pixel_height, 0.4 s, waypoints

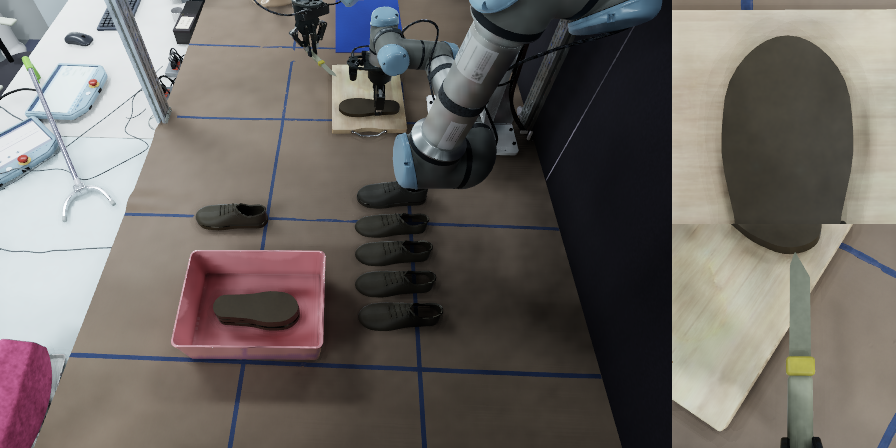R -85 933 1361, 13 97 -22, -86 0 -51, 17. L 129 1000 1162, 0 100 0, 0 0 100, 63. Camera 1031, 0 82 57, 100 1 0

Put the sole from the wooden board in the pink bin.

R312052098500500500483 L377101055500500500460
